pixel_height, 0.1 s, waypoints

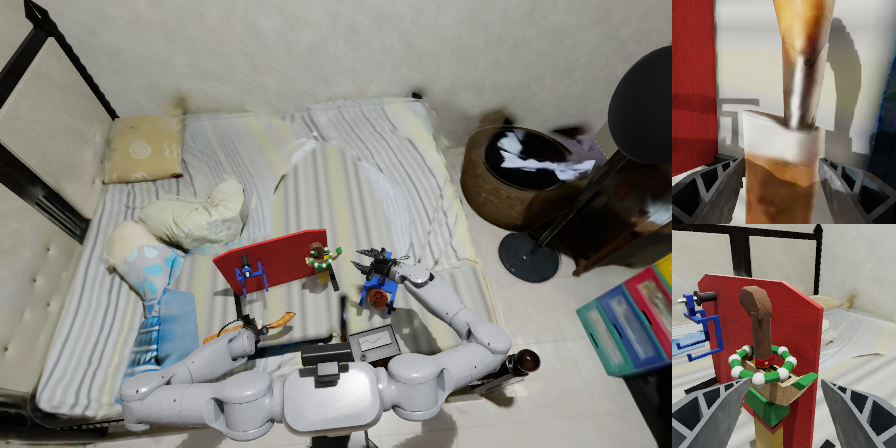R 50 1158 607, -86 19 48, 49 1 87, 45. L -360 1375 402, -2 86 51, 26 50 -83, 44. Camera 1524, -2 84 55, 100 2 0

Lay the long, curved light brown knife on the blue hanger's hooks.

R356257366501500500501 L255312211525492510456
